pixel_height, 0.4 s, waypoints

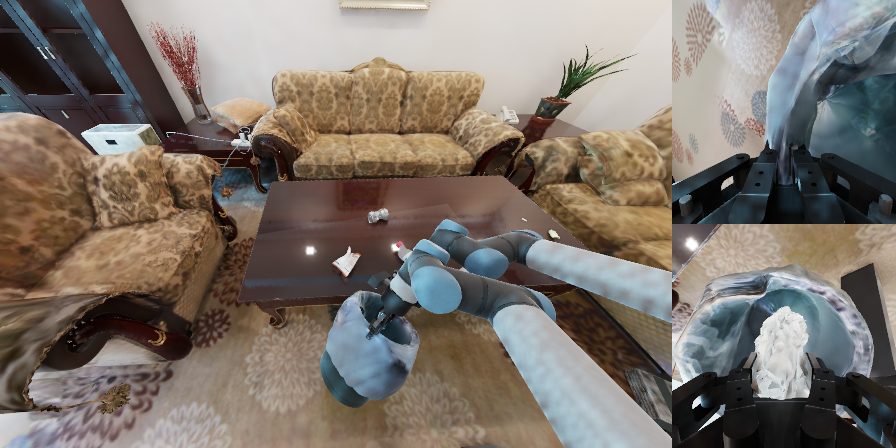R 209 636 255, -49 73 -47, 80 17 -57, 40. L 104 608 156, -46 77 -43, 57 63 52, 6. Camera 1285, 1 72 69, 100 -1 0

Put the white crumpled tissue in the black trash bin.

R385322581499500500460 L372334676500500500494
